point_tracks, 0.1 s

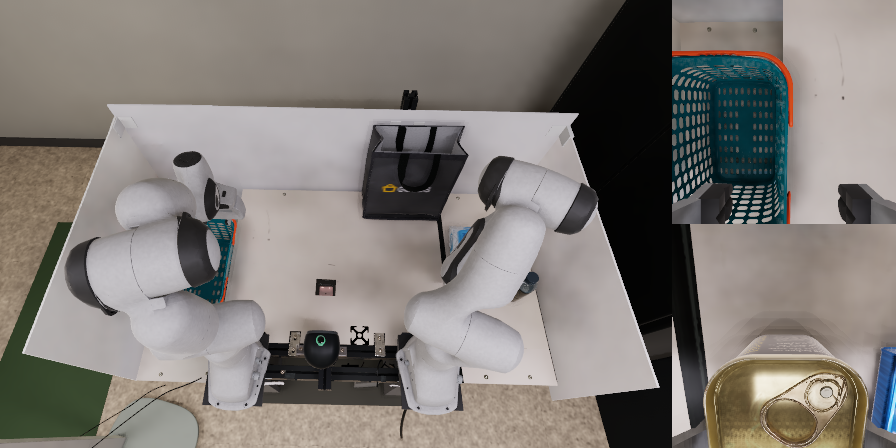R 457 226 1305, -1 65 76, 100 2 0, 54. L -375 -9 1187, -1 55 84, 100 2 0, 60. Camera 1287, 1 -47 -88
0: (479.7, 270.5, 1.213)
1: (458.5, 289.6, 1.305)
2: (479.9, 290.0, 1.305)
10: (205.3, 197.9, 1.086)
11: (228.8, 221.4, 1.187)
12: (203.1, 220.9, 1.187)

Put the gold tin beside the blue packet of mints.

0: (480.1, 270.5, 1.213)
1: (455.2, 289.6, 1.305)
2: (483.8, 290.0, 1.305)
10: (205.3, 197.9, 1.086)
11: (228.7, 221.4, 1.187)
12: (203.1, 220.9, 1.187)
